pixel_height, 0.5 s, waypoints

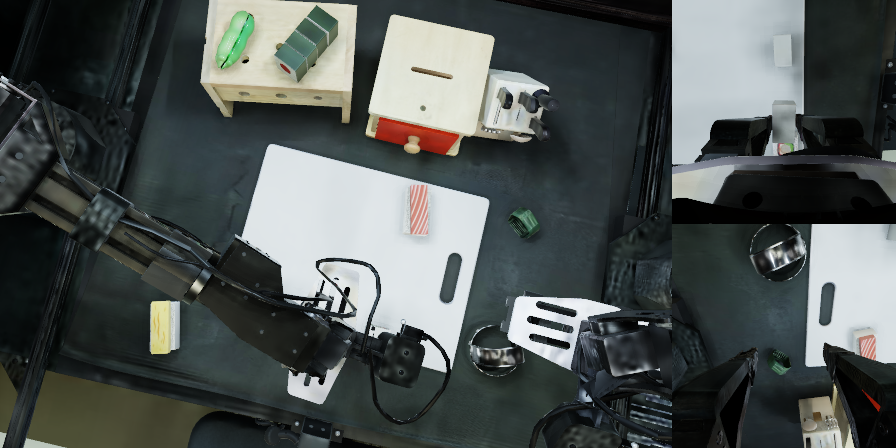R 234 536 -38, 0 100 1, -96 0 26, 52. L -13 629 -48, 12 99 -4, -28 0 -96, 20. Camera 721, 0 99 14, 100 0 0

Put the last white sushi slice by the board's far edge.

R544322184500500500501 L331321043500496498485
